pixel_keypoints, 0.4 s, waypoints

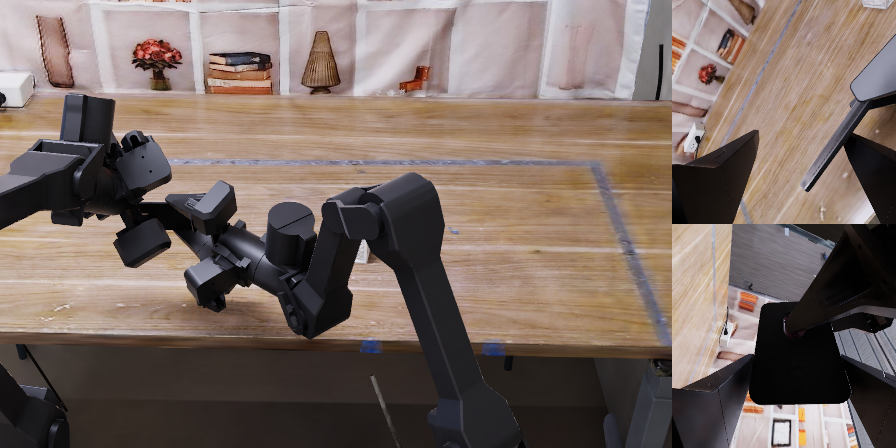R -210 -10 1227, -84 -43 32, -1 -59 -81, 61. L -264 -34 1223, 17 5 98, 49 86 -13, 65. Camera 855, 0 -82 -57

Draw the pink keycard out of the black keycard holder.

R416548501347508494340468507 L253447502306500502277418501
